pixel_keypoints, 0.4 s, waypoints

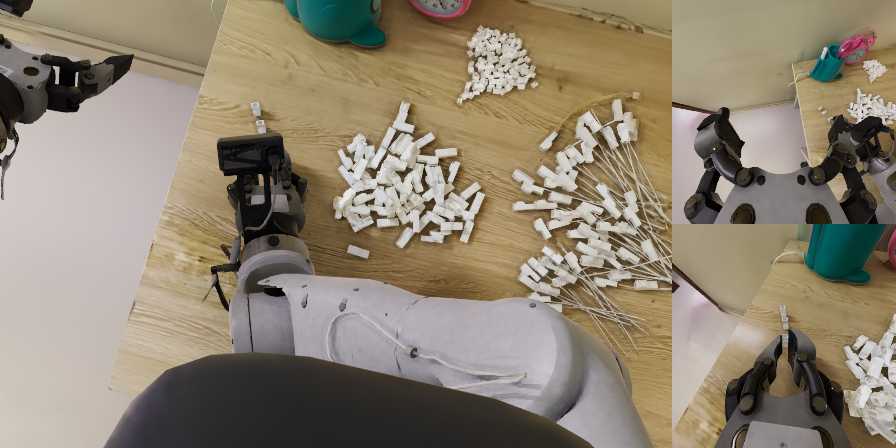R -86 -85 1037, -13 -79 60, 99 -10 8, 7. L -253 -180 813, 30 -63 71, 92 38 -4, 121. Camera 1041, 0 -18 -98

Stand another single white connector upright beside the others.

R441510513419392508436388507 L158316500300256500164172500
